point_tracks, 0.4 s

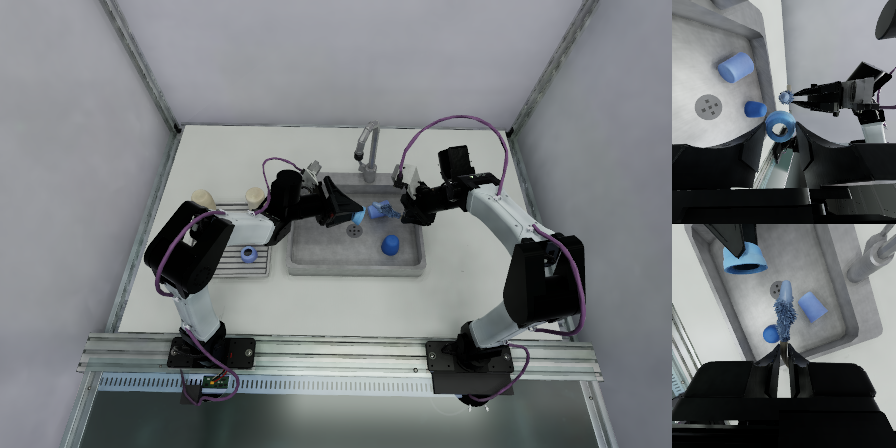R 176 -18 938, -67 15 72, 36 -79 50, 11. L 45 -33 926, 89 -19 42, 32 -40 -86, 47. Camera 931, 1 -50 -86
0: (446.2, 208.7, 0.851)
1: (402.9, 221.9, 0.930)
2: (406.1, 212.4, 0.946)
10: (310.1, 219.7, 0.876)
11: (358.5, 205.2, 0.897)
12: (349.0, 216.6, 0.955)

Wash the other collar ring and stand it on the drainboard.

0: (442.8, 205.7, 0.852)
1: (399.6, 215.6, 0.933)
2: (401.9, 209.6, 0.942)
10: (312.2, 219.1, 0.873)
11: (358.4, 208.4, 0.907)
12: (355.8, 212.3, 0.926)
